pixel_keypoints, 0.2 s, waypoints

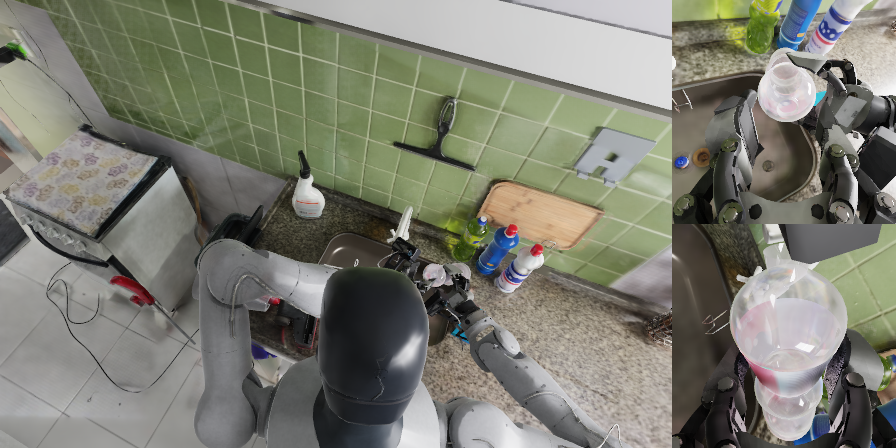R 296 141 1109, -43 -72 55, 55 -69 -47, 67. L 237 140 1041, 77 -18 62, 63 42 -66, 48. Camera 1296, 2 -55 -84

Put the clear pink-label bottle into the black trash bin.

R628625500597581492608565509 L561597511592581527587576496
